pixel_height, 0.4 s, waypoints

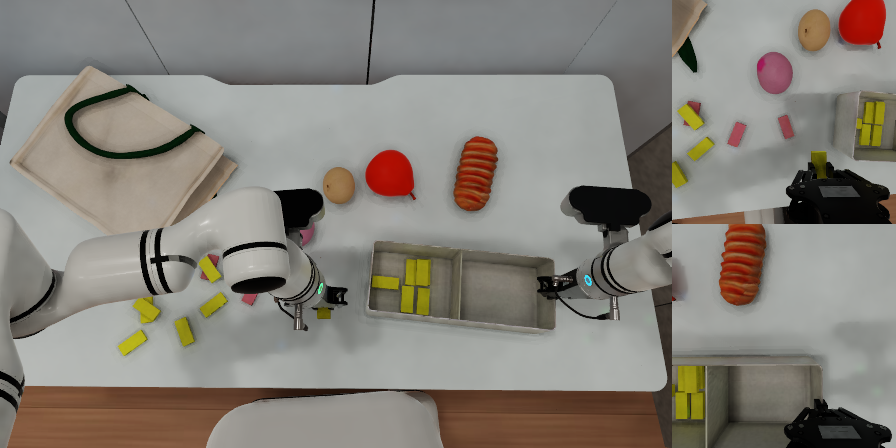R 336 777 122, 0 100 0, 99 0 -11, 2. L -30 735 101, 15 99 -2, 99 -15 -1, 19. Camera 841, -1 96 30, 100 1 0

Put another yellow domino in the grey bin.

R553294064500500500498 L391293114499506489481
